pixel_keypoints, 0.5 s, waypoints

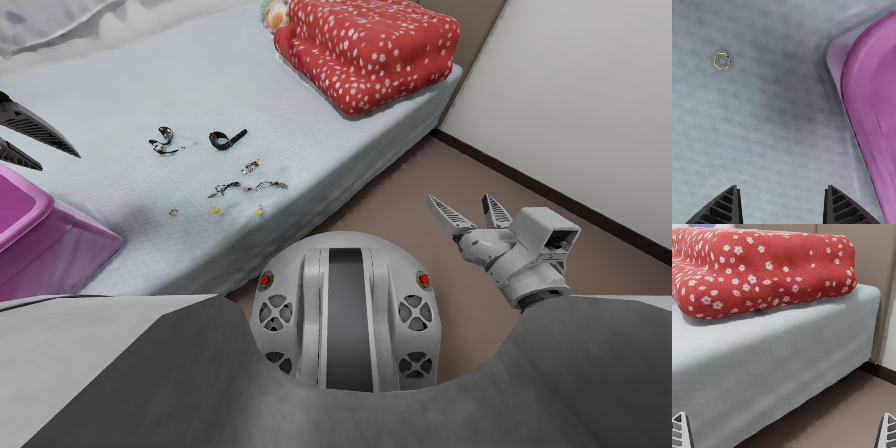R 283 -56 436, 0 -67 74, 100 -1 -1, 119. L -573 -137 379, -20 31 93, -77 53 -34, 52. Base. Head 0 62. Camera 482, 0 -46 -89

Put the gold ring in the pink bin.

L271408918306468816331450787 B500500500 E500499
